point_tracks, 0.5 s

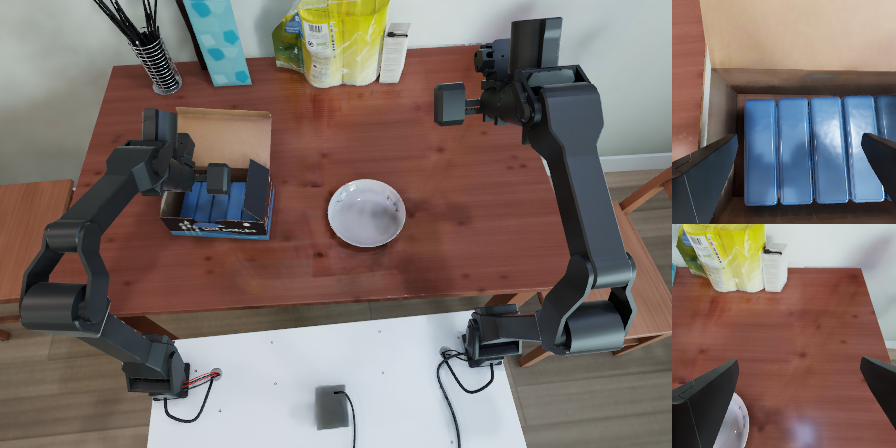R 240 -214 695, -8 -35 93, 99 -10 4, 86. L -304 -89 890, 4 2 100, 100 3 -4, 86. Camera 845, -2 -48 -88
0: (510.5, 103.3, 0.583)
1: (446.5, 101.0, 0.693)
2: (507.3, 95.4, 0.698)
10: (172.3, 175.6, 0.770)
11: (220.7, 183.6, 0.888)
12: (172.9, 182.4, 0.892)

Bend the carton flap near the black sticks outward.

0: (510.5, 103.2, 0.583)
1: (446.4, 100.8, 0.693)
2: (507.3, 95.2, 0.697)
10: (156.1, 172.3, 0.764)
11: (207.1, 180.8, 0.881)
12: (159.1, 179.5, 0.886)
